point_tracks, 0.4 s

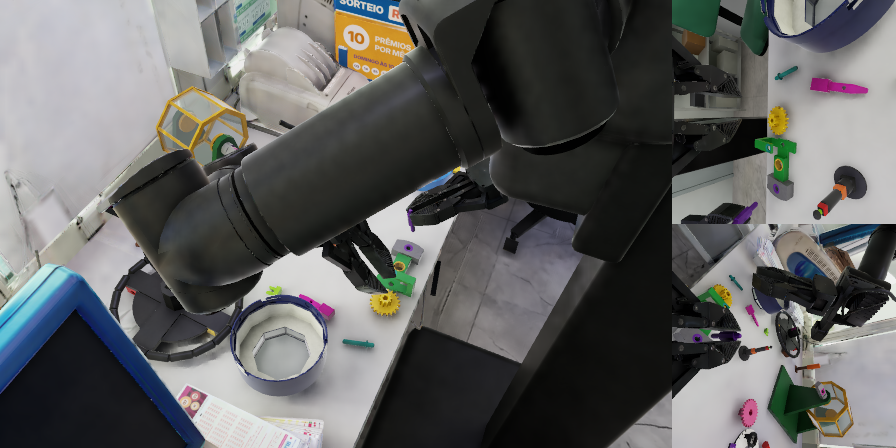R 142 -17 993, -91 42 4, -24 -59 77, 12. L 72 89 889, 58 71 41, 44 -69 57, 29. Camera 847, 0 -64 -77
0: (478.8, 185.4, 0.989)
1: (419.7, 219.8, 0.980)
2: (413.2, 209.2, 1.005)
10: (338.0, 226.5, 0.841)
11: (387.8, 269.1, 0.903)
12: (375.6, 292.1, 0.875)

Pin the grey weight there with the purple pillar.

0: (481.0, 197.1, 1.000)
1: (420.6, 224.9, 0.987)
2: (416.0, 216.8, 1.000)
10: (338.0, 226.4, 0.840)
11: (387.8, 269.0, 0.903)
12: (375.4, 292.1, 0.875)
